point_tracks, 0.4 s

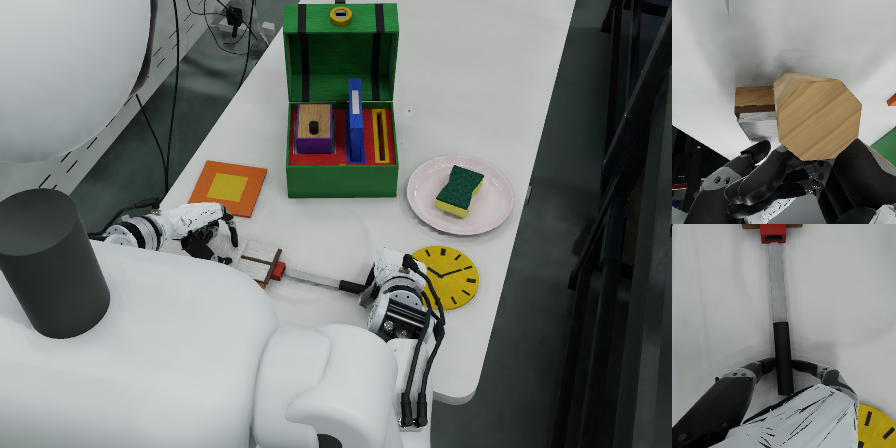R 46 105 1113, -38 44 82, 35 -75 56, 15, tips 9 109 189, 8 156 199, -6 116 148, -24 121 145, -43 126 152. L -167 45 1132, 70 54 47, 25 -80 55, 23, tips 37 106 188, 39 161 196, 43 120 148, 60 122 142, 74 130 132. Camera 938, 0 -63 -77
0: (399.0, 260.3, 1.015)
1: (361.3, 298.9, 1.103)
2: (368.5, 281.2, 1.123)
3: (0.009, 0.109, 0.189)
4: (0.008, 0.156, 0.199)
5: (-0.006, 0.116, 0.148)
6: (-0.024, 0.121, 0.145)
7: (-0.043, 0.126, 0.152)
10: (172.0, 211.4, 1.075)
11: (236.6, 241.2, 1.143)
12: (227.8, 263.0, 1.120)
13: (0.037, 0.106, 0.188)
14: (0.039, 0.161, 0.196)
15: (0.043, 0.120, 0.148)
16: (0.060, 0.122, 0.142)
17: (0.074, 0.130, 0.132)

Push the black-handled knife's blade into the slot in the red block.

0: (393.6, 259.4, 1.016)
1: (357.8, 294.1, 1.108)
2: (362.0, 284.0, 1.119)
10: (171.9, 214.4, 1.078)
11: (235.7, 245.2, 1.146)
12: (227.1, 266.3, 1.123)
